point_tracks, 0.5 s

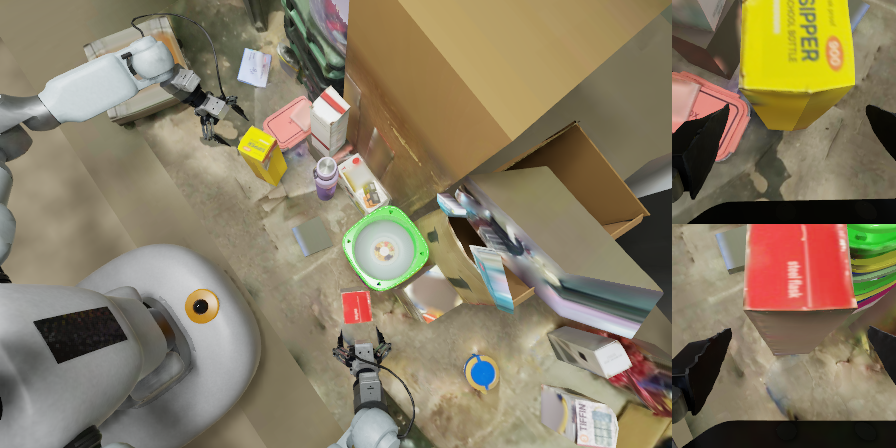R 63 286 1042, -6 -51 86, 100 -9 2, 92. L -286 -269 1129, 52 42 75, -49 86 -14, 92. Camera 1361, 1 -16 -99
0: (364.3, 364.8, 0.939)
1: (338.5, 330.4, 1.041)
2: (379.3, 326.6, 1.043)
10: (208.4, 107.3, 1.040)
11: (229.5, 149.2, 1.121)
12: (249.3, 117.8, 1.138)

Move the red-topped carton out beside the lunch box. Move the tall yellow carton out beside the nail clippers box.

0: (360.7, 343.8, 1.002)
1: (336.3, 313.8, 1.104)
2: (374.8, 310.2, 1.107)
10: (225.2, 122.1, 1.093)
11: (244.3, 160.9, 1.176)
12: (262.7, 130.6, 1.192)
